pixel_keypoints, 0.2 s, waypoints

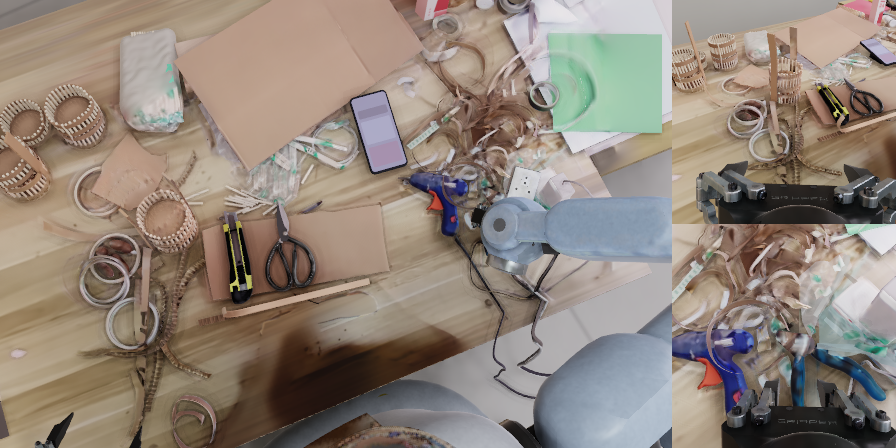R 279 -8 1338, 9 -5 99, 96 28 -8, 40. L -334 285 1101, 14 -55 83, 98 17 -6, 103. Camera 1322, 0 -28 -96

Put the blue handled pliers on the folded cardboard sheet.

R664498508639485508673500507 L239877500315802500231779500
